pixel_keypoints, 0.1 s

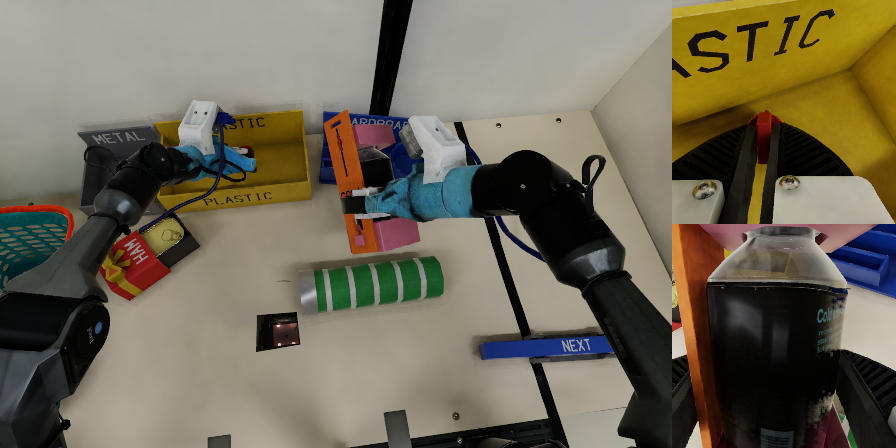R 55 -35 589, -58 1 81, 81 -14 58, 75. L -185 -139 793, 36 -24 90, 93 20 -32, 7. Camera 706, 2 -42 -91

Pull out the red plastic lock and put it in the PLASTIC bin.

R598458500519472518547465481 L368404503411395504402393501
